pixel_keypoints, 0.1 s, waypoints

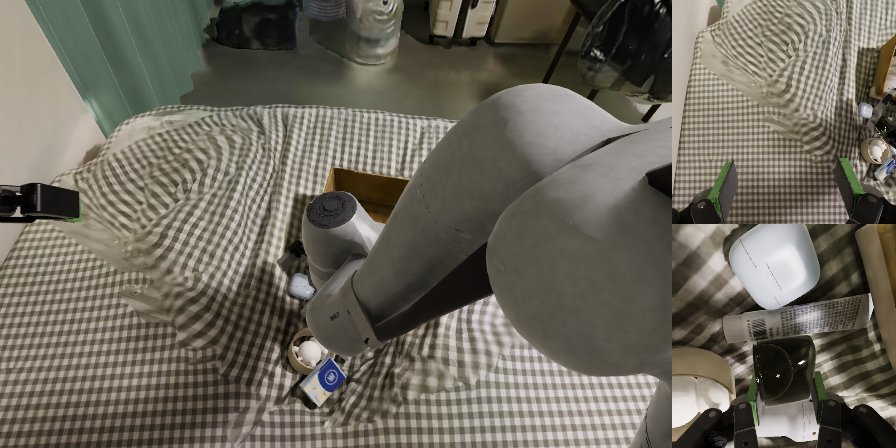R 10 176 876, 4 57 82, 65 -64 41, 47. L -332 -12 498, -2 6 100, 100 -4 2, 88. Camera 834, 0 -55 -83

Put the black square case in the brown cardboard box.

R502577461500630475509615456
